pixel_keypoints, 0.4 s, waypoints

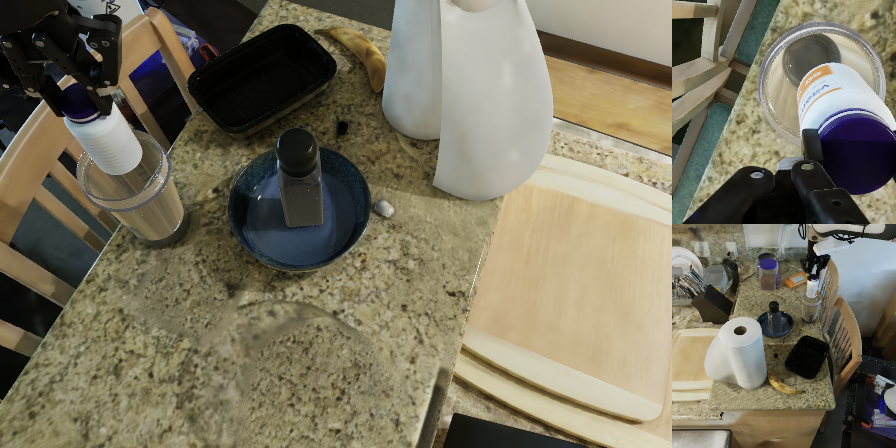R -243 -117 474, -1 43 90, 100 -4 2, 40. Camera 641, 0 -44 -90

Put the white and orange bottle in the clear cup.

R221272670267390634285389631
